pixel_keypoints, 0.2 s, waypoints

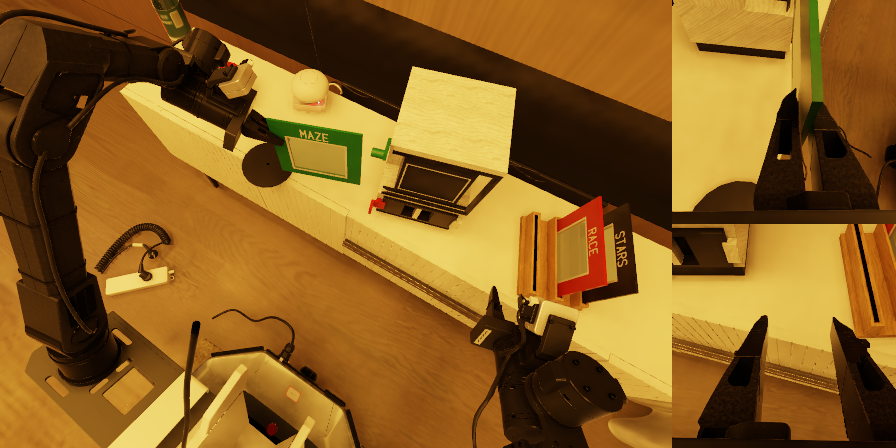R 271 121 491, 27 -60 75, 95 29 -12, 36. L -100 -152 559, 88 39 26, -26 87 -43, 4. Camera 919, 0 -38 -92

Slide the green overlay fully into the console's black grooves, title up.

R681727510649611514686630513 L380327524442378514447366508
